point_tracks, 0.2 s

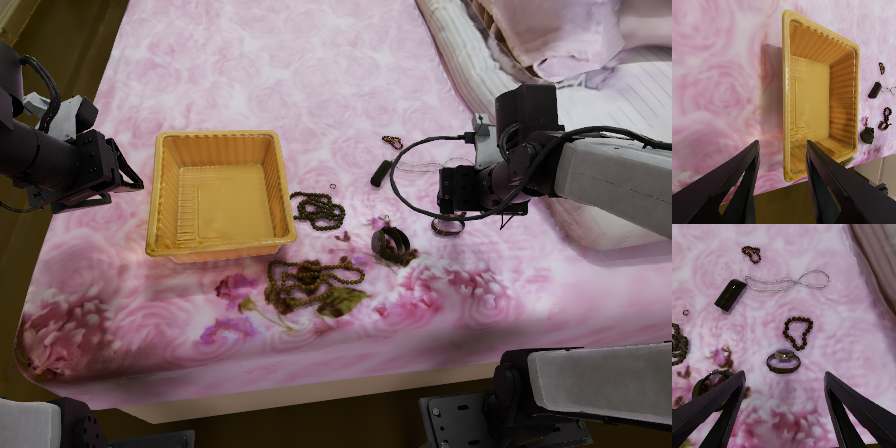R 211 -41 636, -8 9 99, 100 2 8, 82. L -299 -48 539, 21 19 96, 93 -34 -13, 50. Camera 561, 7 -60 -79
0: (503.4, 184.4, 0.517)
1: (435.2, 198.0, 0.632)
2: (496.4, 199.6, 0.640)
10: (36.2, 158.2, 0.424)
11: (140.3, 180.0, 0.535)
12: (96.5, 198.2, 0.544)

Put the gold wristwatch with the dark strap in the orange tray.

0: (499.3, 185.7, 0.525)
1: (433.0, 200.1, 0.640)
2: (493.5, 202.1, 0.648)
10: (42.8, 157.7, 0.429)
11: (146.0, 180.3, 0.538)
12: (103.4, 198.9, 0.548)
